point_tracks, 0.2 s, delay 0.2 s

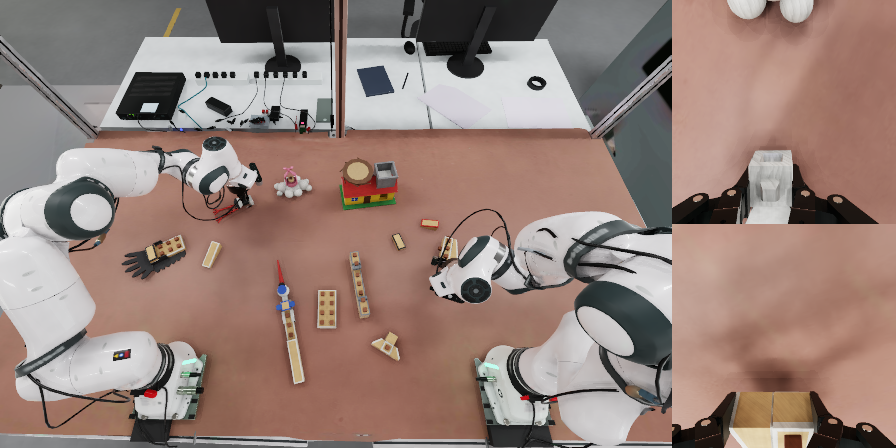R 407 140 1059, 19 -6 98, -95 -28 16, 64. L -366 -92 1197, 2 44 90, 43 81 -40, 32. Camera 1046, -1 -44 -90
0: (454.7, 269.1, 0.941)
1: (459.3, 265.8, 1.052)
2: (436.0, 258.8, 1.066)
10: (237.9, 185.5, 1.090)
11: (249.1, 206.7, 1.187)
12: (245.3, 196.8, 1.208)

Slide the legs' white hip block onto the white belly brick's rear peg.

0: (440.0, 263.8, 0.853)
1: (437.6, 258.7, 0.970)
2: (424.1, 256.6, 0.974)
10: (236.5, 181.7, 1.054)
11: (247.1, 200.6, 1.159)
12: (245.8, 196.5, 1.167)
